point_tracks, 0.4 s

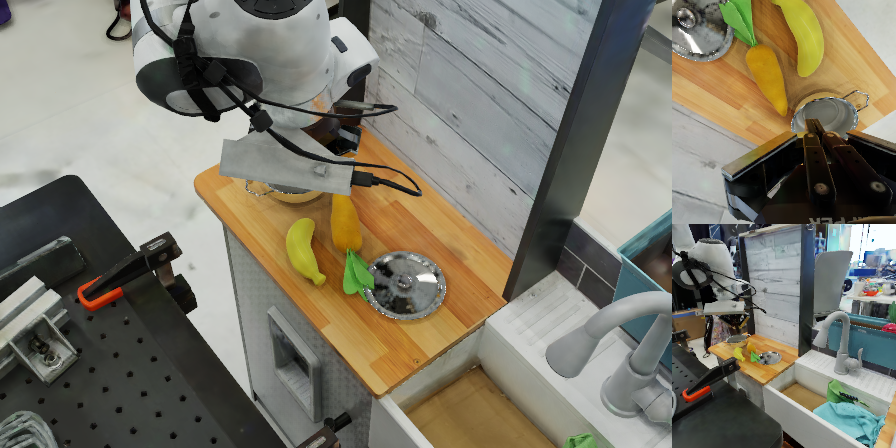R -31 -73 1025, 7 36 93, -98 -14 13, 0. Camera 853, 0 -62 -79
0: (299.2, 114.4, 0.913)
1: (318.0, 163.9, 1.024)
2: (301.7, 161.7, 1.026)

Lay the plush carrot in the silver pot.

0: (322.3, 138.9, 0.903)
1: (352.8, 186.2, 1.014)
2: (299.5, 183.6, 1.017)
